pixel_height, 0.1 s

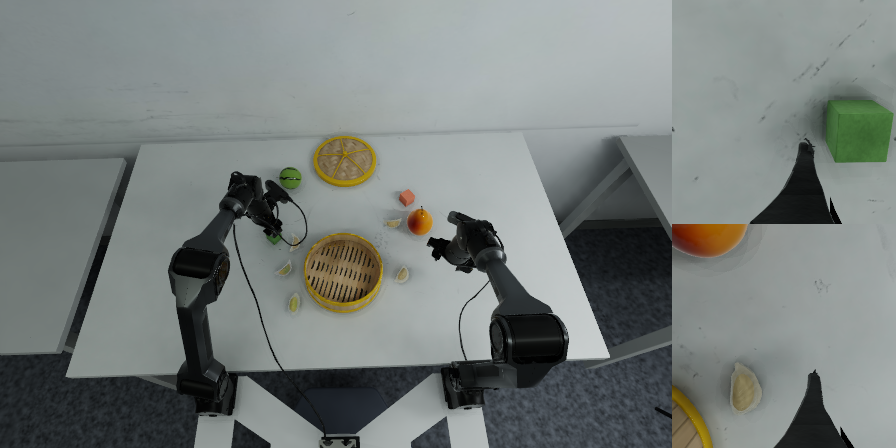R 281 893 422, 0 98 19, 88 8 -46, 54. L -213 934 555, 7 100 6, 71 -1 -70, 59. Camera 996, -1 86 52, 100 2 0

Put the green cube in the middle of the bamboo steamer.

R448261103500500500501 L270229055500500500501
